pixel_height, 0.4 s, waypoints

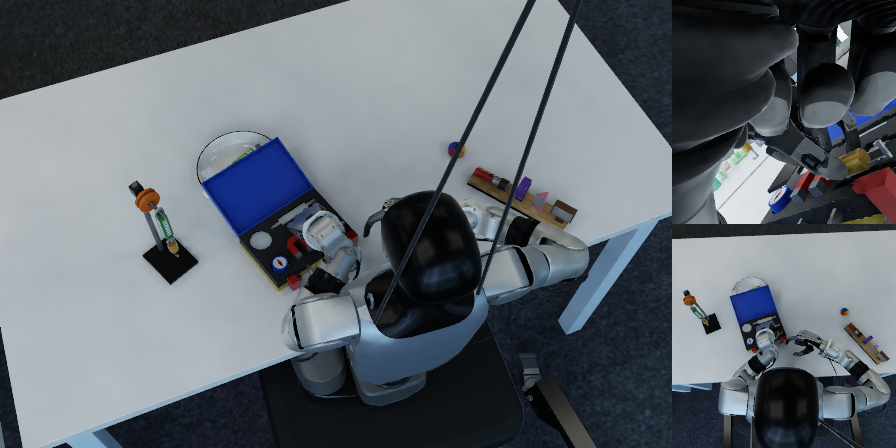R 79 1187 663, -61 27 -74, -78 -35 52, 42, tips -38 68 132, -37 123 131, -32 75 77, -47 78 73, -57 80 60. L -11 1252 722, 52 84 15, -59 23 77, 15, tips 14 81 129, 12 110 128, 14 82 77, 29 84 75, 42 84 66. Camera 1305, 0 86 51, 100 0 0

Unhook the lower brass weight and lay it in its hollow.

R380242118500500500503t500500500i500499500 L329235045498500500485t500500500i500500500l500500500
